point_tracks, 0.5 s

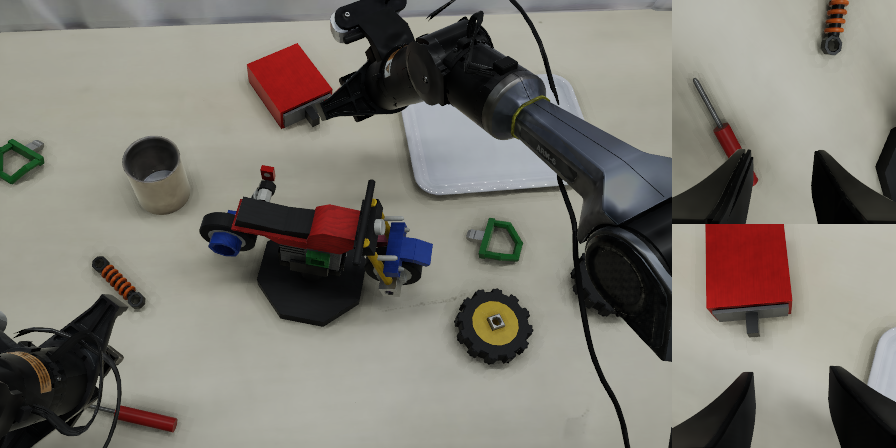R 35 -161 772, -30 -7 95, 88 -41 25, 39. L -233 144 619, 9 14 99, 56 -83 6, 35. Camera 737, 4 -47 -88
0: (404.3, 76.5, 0.658)
1: (343.5, 100.4, 0.765)
2: (385.2, 82.8, 0.779)
10: (25.4, 386.3, 0.500)
11: (112.7, 348.4, 0.620)
12: (79.9, 395.6, 0.617)

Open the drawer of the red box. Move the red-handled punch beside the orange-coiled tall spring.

0: (362.3, 95.6, 0.726)
1: (312.1, 121.4, 0.832)
2: (349.9, 104.1, 0.848)
10: (63.2, 376.8, 0.517)
11: (129.9, 363.5, 0.638)
12: (103.6, 416.2, 0.622)
